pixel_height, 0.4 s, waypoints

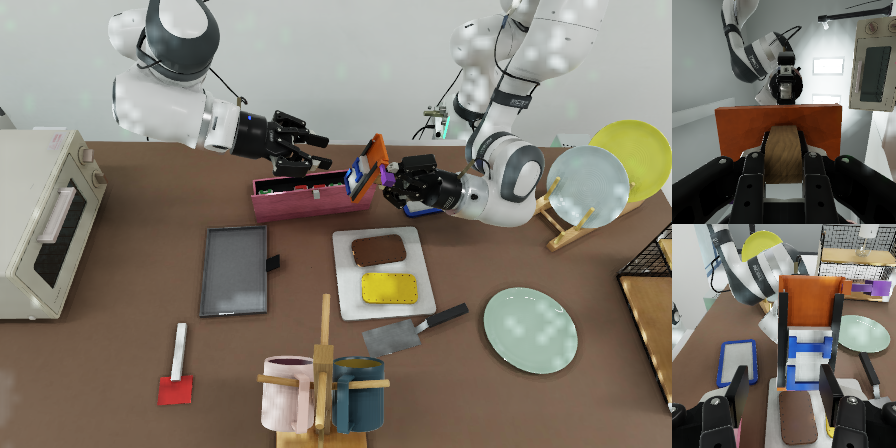R -5 596 595, 93 37 9, 10 -2 -99, 54. L 93 632 581, -92 -38 -7, -38 92 -6, 25. Camera 894, 2 81 59, 100 -3 0

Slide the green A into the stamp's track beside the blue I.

R293153236495495551500 L378174261500500500475
